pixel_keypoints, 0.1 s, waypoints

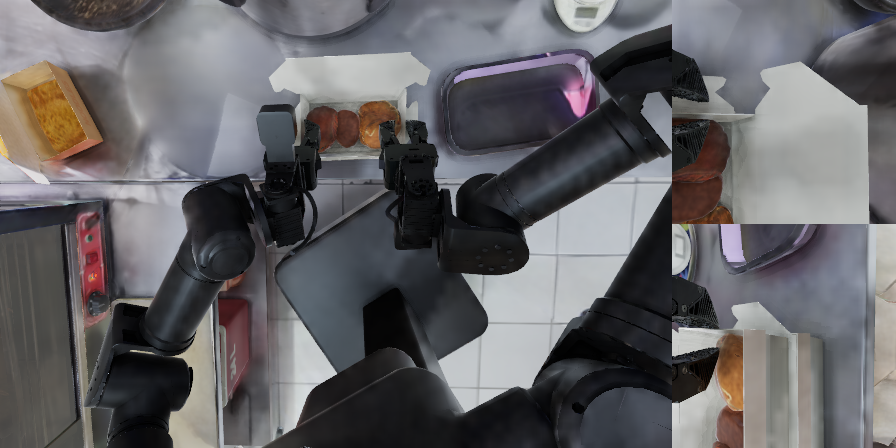R 117 -184 731, 2 -67 74, -100 3 5, 19. L -67 -182 743, 2 -67 74, 100 -2 -5, 18. Camera 875, -5 12 -99

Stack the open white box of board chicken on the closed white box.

R571404503576350503552351504 L457407501475353501452355502
